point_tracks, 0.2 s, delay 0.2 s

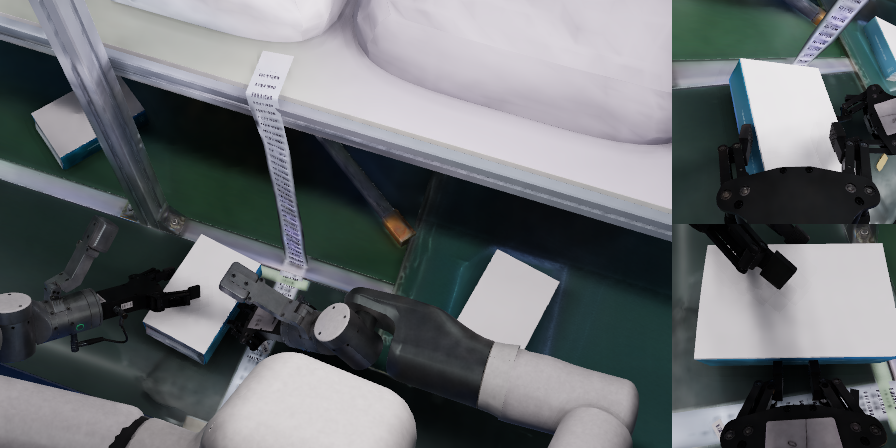R -147 143 1292, -66 -3 75, 46 -81 37, 23. L -241 91 1282, 77 -21 60, 63 31 -71, 70. Camera 1279, 0 -43 -90
0: (288.9, 325.9, 1.202)
1: (234.2, 328.5, 1.284)
2: (248.1, 304.8, 1.300)
10: (105.3, 304.1, 1.210)
11: (193.7, 294.2, 1.250)
12: (164.6, 273.0, 1.314)

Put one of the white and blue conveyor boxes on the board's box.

0: (305.1, 328.0, 1.191)
1: (248.1, 329.5, 1.273)
2: (262.3, 305.1, 1.289)
10: (121.8, 308.2, 1.203)
11: (211.0, 300.7, 1.237)
12: (183.5, 278.5, 1.304)
